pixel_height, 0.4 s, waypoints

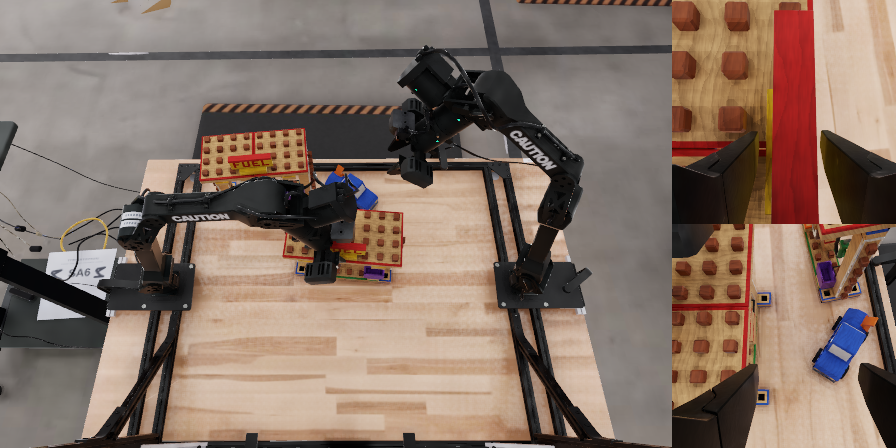R 108 693 463, -55 84 3, 8 2 100, 53. L 1 794 302, 51 86 -4, -9 1 -100, 32. Camera 1050, -1 91 42, 100 1 0

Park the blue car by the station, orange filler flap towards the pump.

R393159357500501500499 L334247279500500500501
